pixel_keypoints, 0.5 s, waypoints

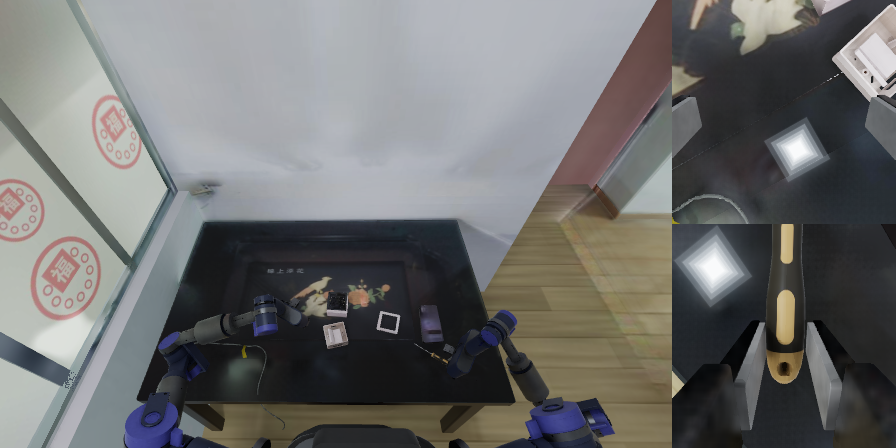R 420 513 1205, -12 59 80, 57 -62 54, 21. L -151 353 1239, 20 41 89, 86 36 -36, 90. Camera 1316, -3 -67 -74

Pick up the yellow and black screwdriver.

R575665525562689520562681513 L450631500474650498448628502
